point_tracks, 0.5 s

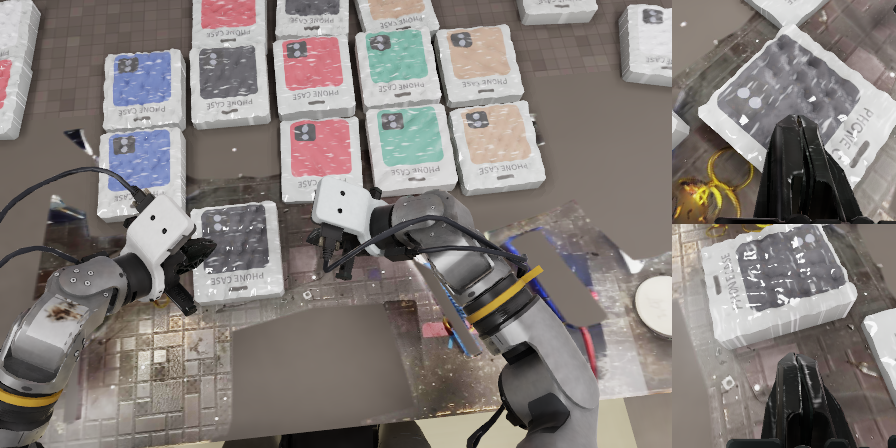R -25 18 657, -74 13 66, 17 -91 38, 0. L -155 27 646, 53 -25 81, 72 64 -27, 0. Camera 680, 0 -37 -93
0: (395.1, 226.4, 0.578)
1: (313.9, 246.5, 0.654)
2: (317.0, 231.5, 0.661)
10: (122.8, 280.4, 0.549)
11: (212.9, 252.3, 0.644)
12: (202.1, 241.4, 0.649)

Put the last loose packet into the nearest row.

0: (394.6, 226.0, 0.578)
1: (313.4, 245.9, 0.653)
2: (316.5, 230.9, 0.661)
10: (151.0, 300.9, 0.562)
11: (245.0, 267.7, 0.652)
12: (198.3, 236.8, 0.667)
